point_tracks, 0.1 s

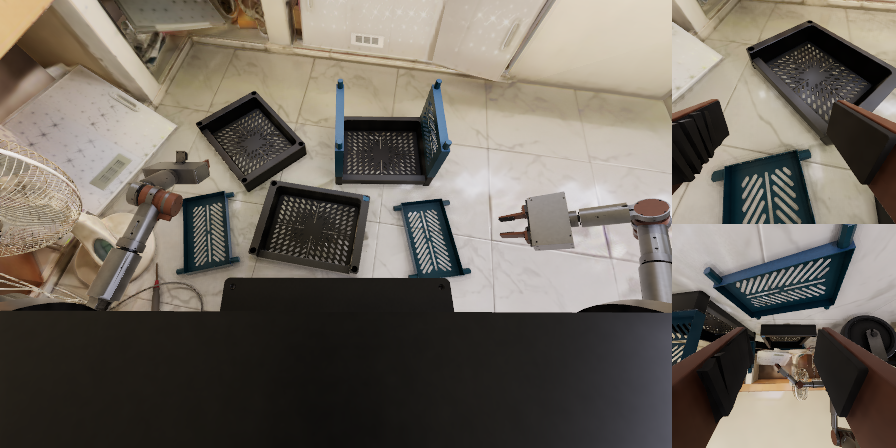R 494 9 791, -74 14 66, -16 91 -38, 44. L -461 -195 880, -1 -44 90, 100 0 1, 72. Base. Head 0 68. Camera 941, 0 -37 -93
0: (557.6, 220.8, 0.712)
1: (504.3, 217.0, 0.803)
2: (506.0, 237.1, 0.779)
10: (174.9, 174.4, 0.772)
11: (208.5, 164.2, 0.880)
12: (180.1, 164.1, 0.879)
base: (0.000, 0.000, 0.000)
head: (0.000, 1.188)

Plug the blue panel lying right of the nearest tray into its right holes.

0: (539.4, 243.7, 0.735)
1: (492.4, 244.7, 0.839)
2: (498.0, 265.1, 0.815)
10: (174.8, 174.3, 0.772)
11: (208.5, 164.1, 0.880)
12: (180.1, 164.1, 0.879)
head: (0.000, 1.186)
